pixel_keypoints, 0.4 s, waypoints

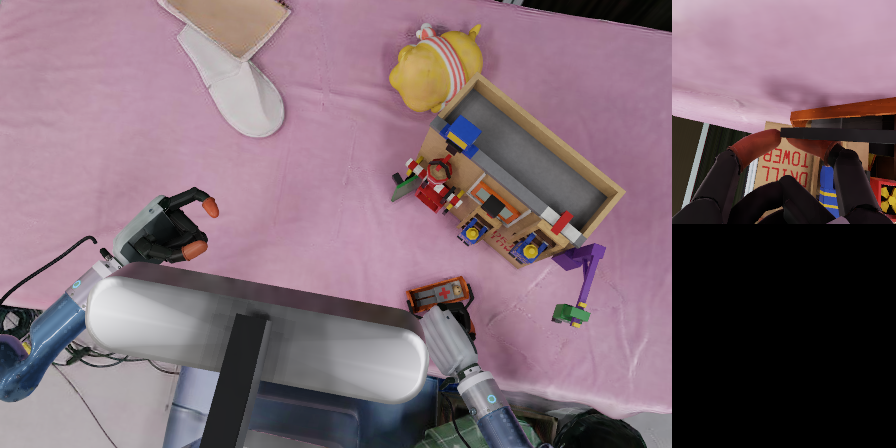R 218 156 1073, 57 -46 68, -77 -58 26, 4, tips 28 109 104, 23 114 135, 4 69 73, -14 77 67, -32 79 67. L -170 7 812, 90 1 -43, 23 -86 46, 37, tips -17 91 121, -3 124 150, 7 71 81, 25 77 72, 45 80 77. Camera 1111, 0 -18 -98

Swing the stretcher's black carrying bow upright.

R591673482630635489621626491t500500500l500500500 L302506500379478501364538499t500500499r500500500
